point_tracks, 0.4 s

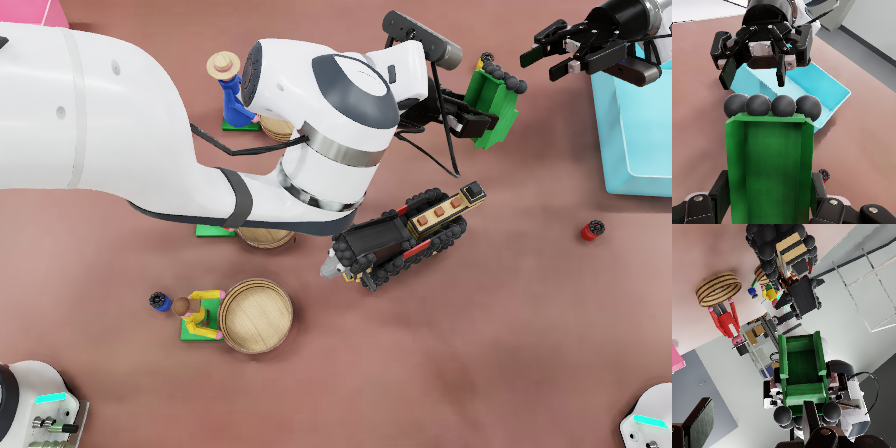R 311 -241 774, -87 49 -5, 35 55 -76, 63. L 201 -160 726, 83 -1 56, 45 60 -66, 55. Camera 896, -2 -36 -93
0: (605.8, 29.2, 0.781)
1: (522.3, 58.0, 0.806)
2: (558.5, 74.9, 0.742)
10: (413.6, 101.9, 0.659)
11: (493.3, 124.4, 0.701)
12: (460.3, 100.6, 0.750)

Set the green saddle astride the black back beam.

0: (606.6, 28.5, 0.780)
1: (523.1, 57.4, 0.805)
2: (559.1, 74.2, 0.742)
10: (413.4, 105.4, 0.639)
11: (472.6, 131.7, 0.713)
12: (456.8, 119.5, 0.733)
